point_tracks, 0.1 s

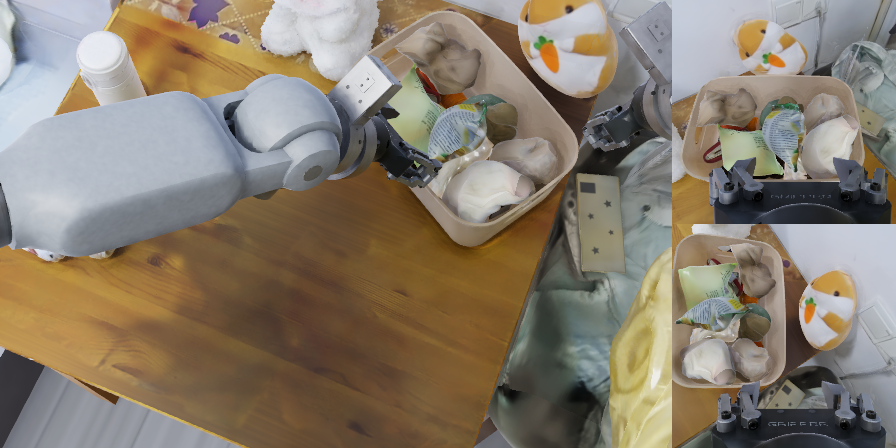R 309 -125 969, -2 -8 100, 80 -59 -3, 64. L 96 -99 1017, 48 -8 87, 60 76 -27, 80. Camera 1156, 0 -35 -94
0: (653.6, 105.8, 0.849)
1: (581.9, 134.3, 0.970)
2: (642.9, 89.4, 0.967)
10: (372.1, 138.2, 0.912)
11: (444.7, 170.6, 1.004)
12: (391.8, 108.7, 1.030)

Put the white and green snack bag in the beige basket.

done
